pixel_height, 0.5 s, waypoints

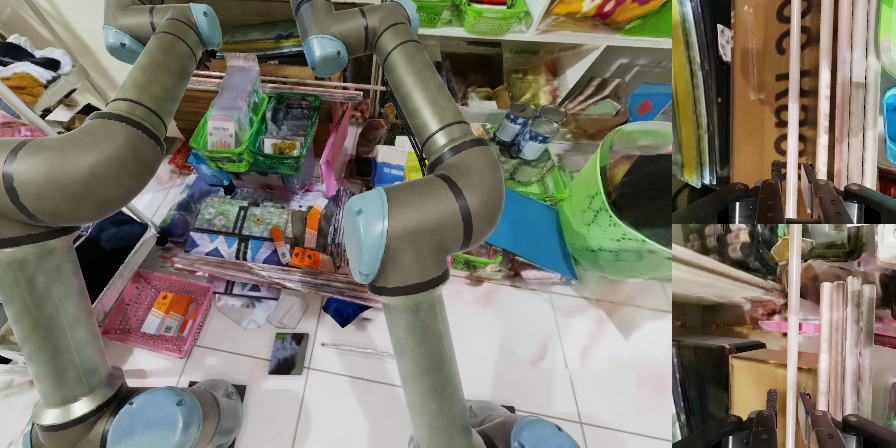R -39 448 777, 8 87 48, -15 49 -86, 20. L -411 445 844, 8 87 48, -16 49 -86, 19. Camera 750, -3 86 52, 100 3 0

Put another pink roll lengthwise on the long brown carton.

R375043396500510500501 L204062307500500500501
